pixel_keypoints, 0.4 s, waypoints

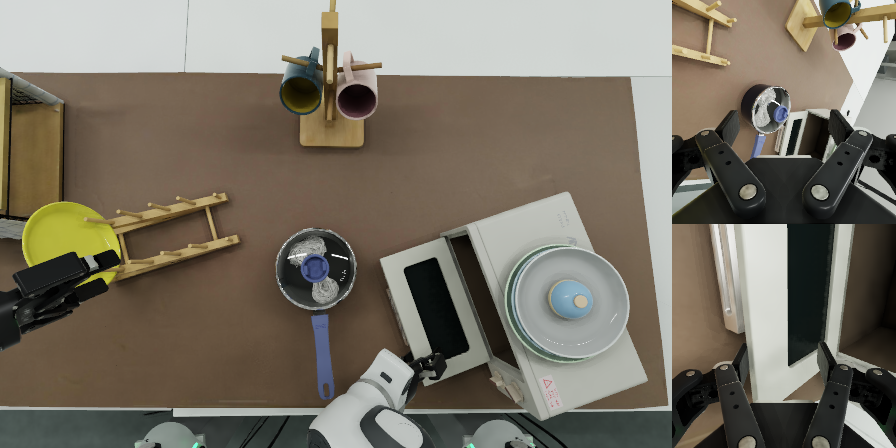R 191 278 778, 62 -15 77, 71 -30 -63, 64. L -306 64 499, 57 -32 76, 58 -49 -64, 87. Camera 864, 1 -12 -99

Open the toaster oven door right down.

R558761362567717393616712363 L166636498286543496270593502
